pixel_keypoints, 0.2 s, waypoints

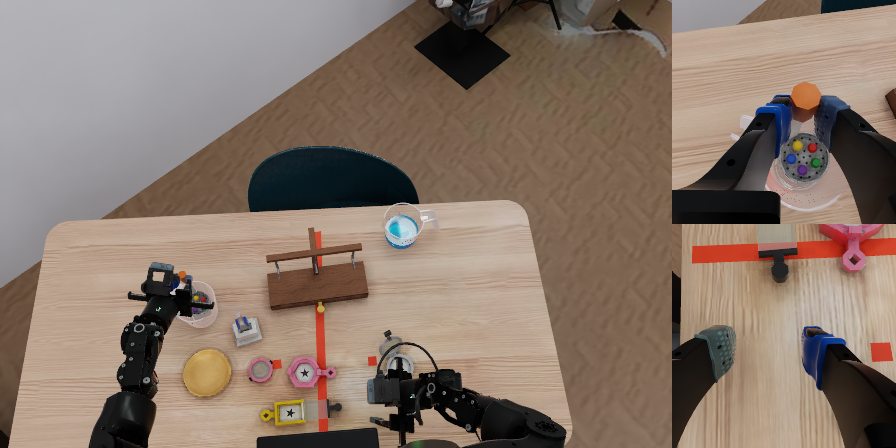R 77 361 1187, -64 34 69, 1 -89 45, 45. L -311 114 1213, 11 -48 87, 99 11 -7, 17. Camera 1299, -1 -44 -90

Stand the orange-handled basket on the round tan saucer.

R583758500539794501538748499 L320631472347577475337575474
